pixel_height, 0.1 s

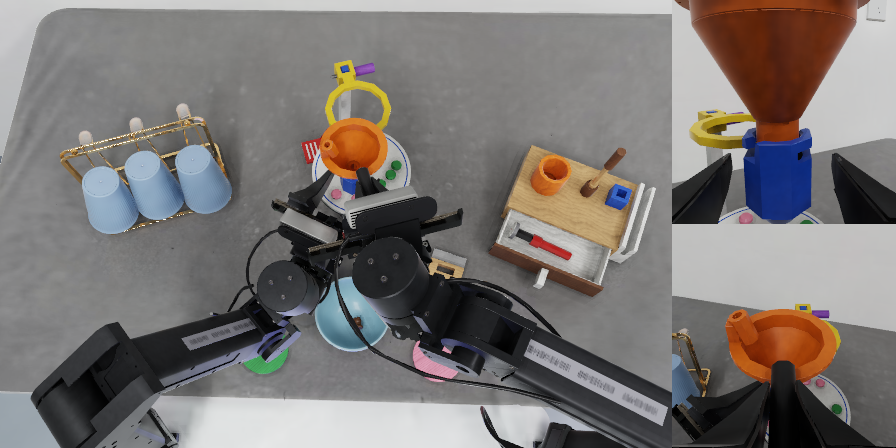R 22 629 295, -24 34 91, 97 0 25, 15. L 7 725 355, 43 -17 89, 90 1 -44, 58. Camera 976, -2 93 37, 100 2 0

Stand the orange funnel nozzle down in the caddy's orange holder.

R369189349501500499485 L352185248499501500501
